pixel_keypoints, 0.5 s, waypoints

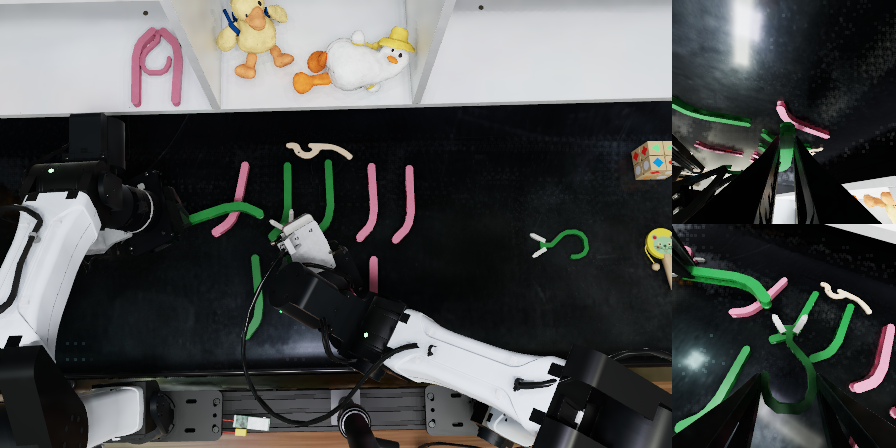R -47 47 820, -35 -41 84, 87 -48 12, 46. L -226 -5 828, 32 12 94, -34 -91 23, 11. Camera 891, 1 -24 -97

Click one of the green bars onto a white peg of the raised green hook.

R496612500462552503473542497 L297476510350486506354505508
